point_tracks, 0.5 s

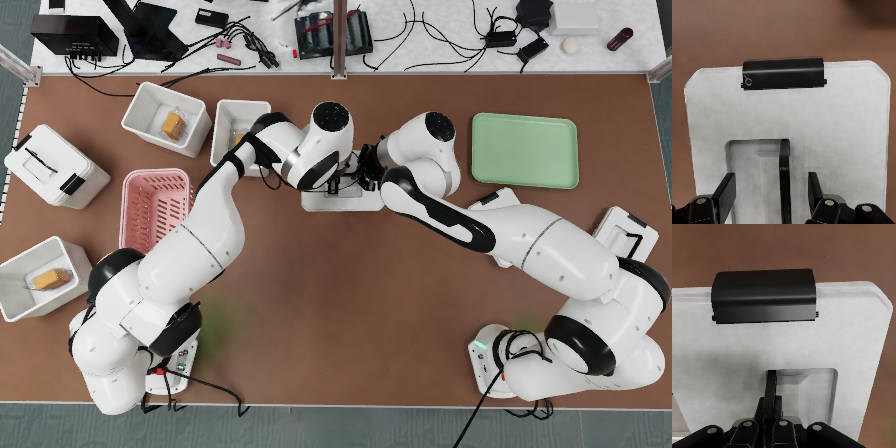R 55 -134 1061, -41 18 89, 1 98 -20, 8. L -6 -123 1055, 0 22 98, 2 -98 22, 59. Camera 1302, 0 -19 -98
0: (377.8, 161.9, 0.954)
1: (355.7, 171.3, 1.064)
2: (355.9, 180.7, 1.058)
10: (333.6, 163.4, 0.938)
11: (334.1, 166.3, 1.063)
12: (333.4, 193.2, 1.046)

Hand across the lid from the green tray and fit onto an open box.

0: (378.8, 162.6, 0.954)
1: (356.8, 173.2, 1.063)
2: (356.9, 180.1, 1.059)
10: (337.0, 162.6, 0.943)
11: (336.5, 164.2, 1.069)
12: (336.8, 191.1, 1.054)
